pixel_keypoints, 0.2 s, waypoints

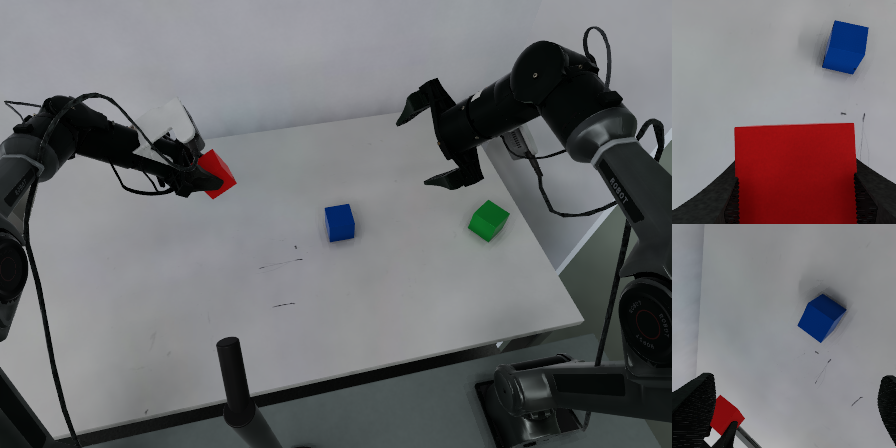R 120 -107 624, -45 17 88, 44 90 5, 93. L -211 -82 714, 62 19 76, 47 69 -56, 47. Camera 700, -1 -59 -81

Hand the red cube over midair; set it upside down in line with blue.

R648358555581353563618454550 L312413526377459543374445508
